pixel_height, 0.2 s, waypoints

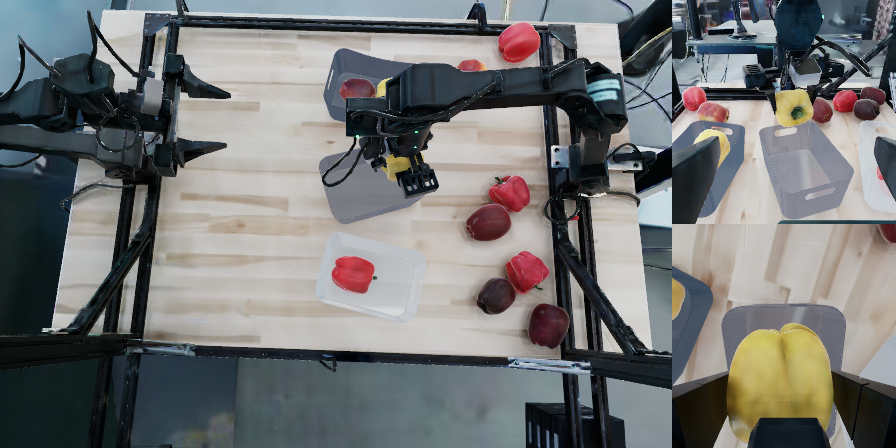R 118 808 301, 1 100 -1, 26 -1 -96, 69. L -186 678 318, 99 17 -2, -3 0 -100, 80. Camera 959, 0 98 21, 100 0 0

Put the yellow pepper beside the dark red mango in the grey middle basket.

R400161139500501500459 L221120281500500500501
